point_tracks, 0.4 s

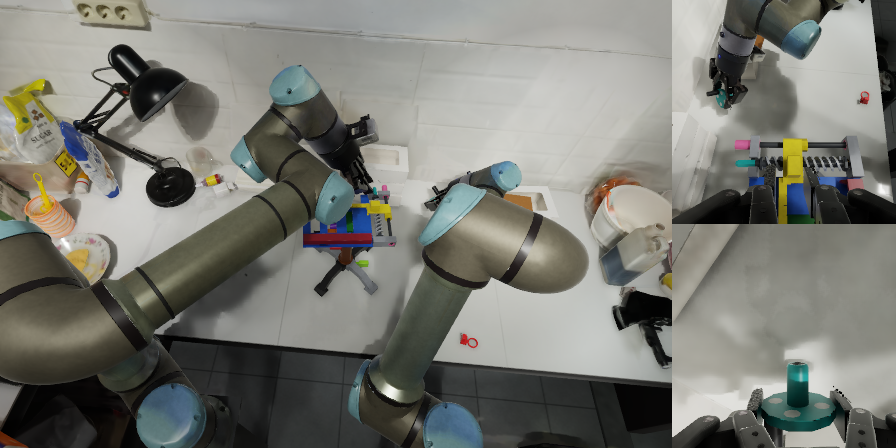R 311 -77 1260, -36 14 92, -73 57 -37, 57. L 68 -88 886, 47 45 76, 4 85 -53, 25. Camera 1053, 2 -56 -83
0: (457.9, 191.8, 1.149)
1: (441.2, 193.3, 1.274)
2: (425.8, 206.5, 1.246)
10: (342.0, 153.3, 0.794)
11: (367.2, 193.0, 0.874)
12: (365.5, 176.9, 0.898)

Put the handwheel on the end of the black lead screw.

0: (467.3, 170.2, 1.071)
1: (444.3, 177.5, 1.189)
2: (436.7, 183.9, 1.175)
10: (342.0, 153.3, 0.795)
11: (367.1, 193.1, 0.874)
12: (365.5, 176.9, 0.898)
